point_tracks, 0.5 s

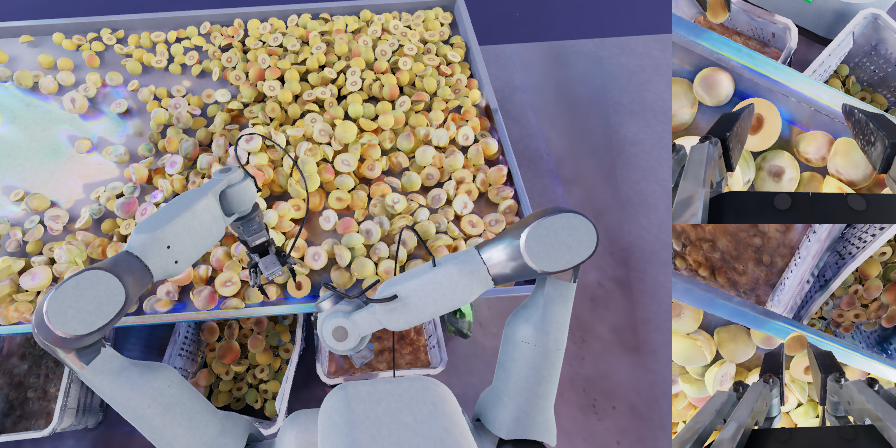R -21 208 976, -13 12 98, -85 50 -17, 20. L -133 162 992, 26 77 58, -86 46 -22, 71. Camera 1461, -1 -43 -90
0: (333.5, 315.2, 0.858)
1: (334.2, 305.6, 0.979)
2: (320.1, 314.5, 0.972)
10: (263.7, 254.3, 0.923)
11: (265.1, 299.2, 0.982)
12: (297.9, 280.8, 1.002)

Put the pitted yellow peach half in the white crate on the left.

0: (333.5, 315.1, 0.858)
1: (333.4, 306.1, 0.979)
2: (320.9, 313.9, 0.973)
10: (274.4, 243.2, 0.947)
11: (272.2, 287.8, 1.006)
12: (306.7, 271.9, 1.024)
